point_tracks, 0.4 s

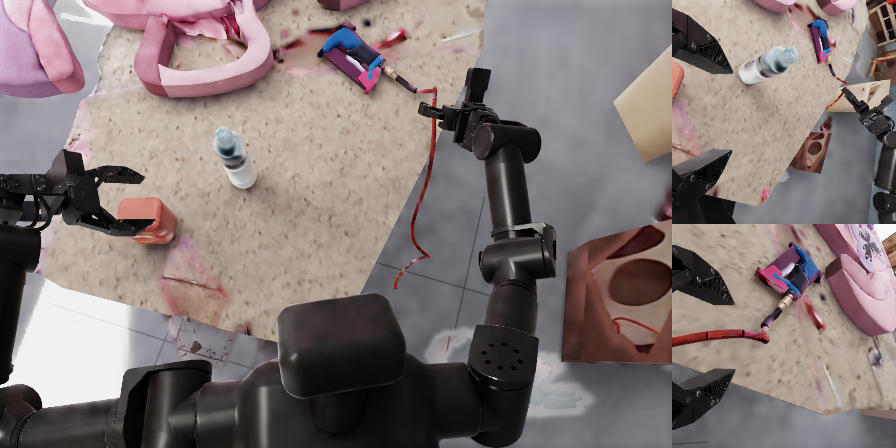R 271 -315 1275, -20 -41 89, 97 5 24, 79. L -378 -46 960, 67 -1 74, 33 90 -29, 92. Camera 1209, -1 -31 -95
0: (454.8, 117.2, 1.169)
1: (419.0, 105.8, 1.263)
2: (452.5, 110.0, 1.288)
10: (88.3, 199.7, 0.871)
11: (156.9, 226.2, 0.943)
12: (145.0, 177.5, 0.976)

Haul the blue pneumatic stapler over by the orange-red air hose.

0: (452.7, 116.4, 1.175)
1: (419.5, 105.4, 1.271)
2: (448.2, 109.2, 1.292)
10: (88.3, 199.7, 0.871)
11: (156.8, 226.2, 0.943)
12: (144.9, 177.6, 0.976)
